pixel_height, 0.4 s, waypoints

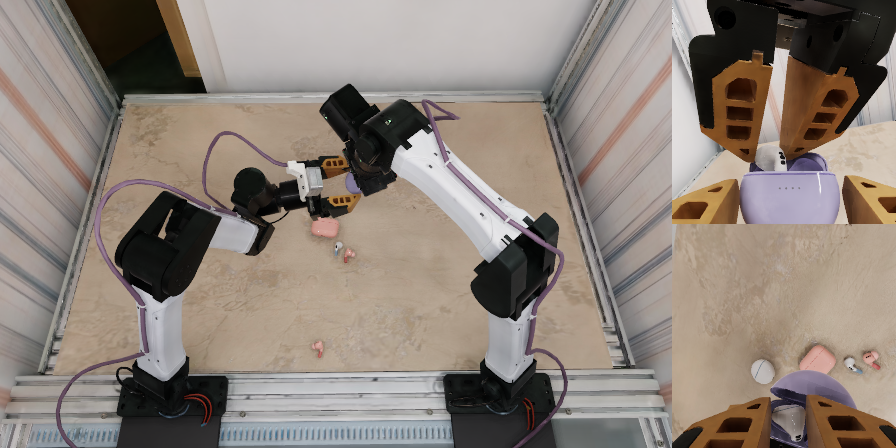R 51 723 522, -1 90 43, 39 40 -83, 15. L 24 745 512, 98 -15 14, 18 25 -95, 49. Camera 962, -1 87 49, 100 1 0

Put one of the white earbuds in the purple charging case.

R366171236500500501498 L352182217500500500457
